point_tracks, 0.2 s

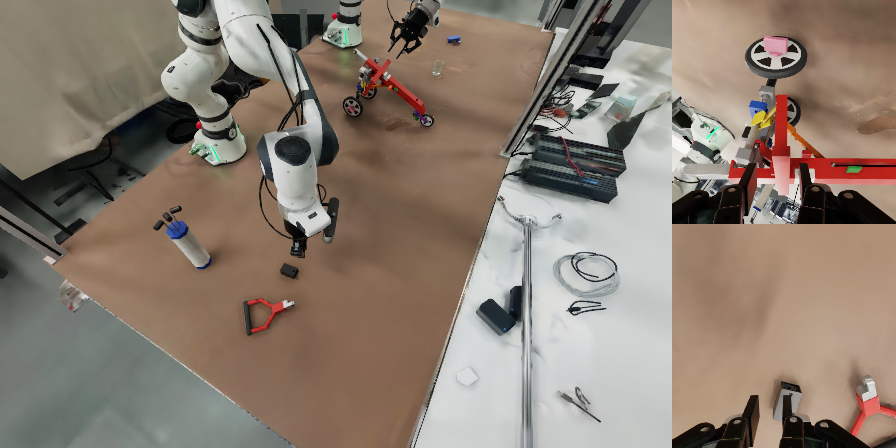R -95 74 850, -4 62 79, -10 78 -62, 24. L 239 -702 1246, -60 76 25, 80 58 14, 38. Camera 852, -2 -57 -82
0: (299.4, 223.9, 0.756)
1: (303.2, 244.0, 0.864)
2: (300.5, 257.2, 0.836)
10: (414.0, 25.3, 1.216)
11: (400.0, 57.1, 1.250)
12: (389.0, 47.7, 1.241)

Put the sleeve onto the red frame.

0: (278.2, 234.8, 0.758)
1: (289.4, 251.7, 0.868)
2: (282.1, 264.5, 0.845)
10: (414.0, 25.3, 1.216)
11: (399.9, 57.0, 1.250)
12: (389.1, 47.7, 1.241)
